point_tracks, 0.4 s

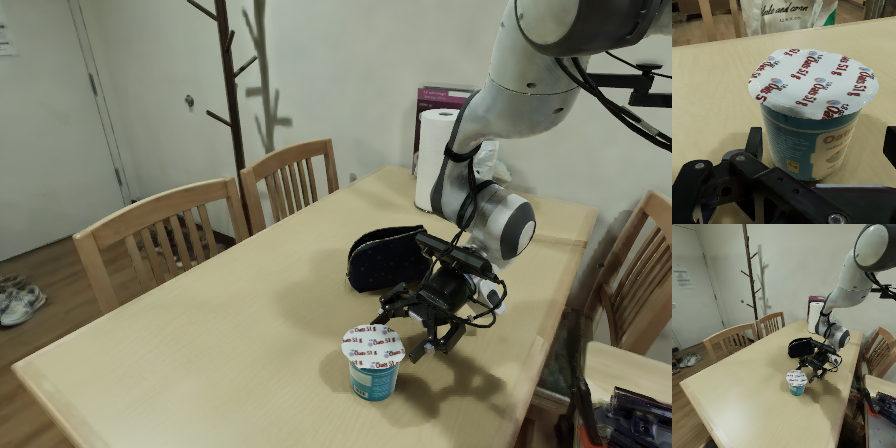R 89 196 664, -75 55 -36, -59 -33 73, 87. Camera 538, -2 -89 -46
0: (438.9, 298.5, 0.707)
1: (414.4, 362.9, 0.625)
2: (369.0, 326.7, 0.704)

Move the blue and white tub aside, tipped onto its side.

0: (426.6, 315.4, 0.692)
1: (400.3, 385.3, 0.612)
2: (355.3, 344.7, 0.689)
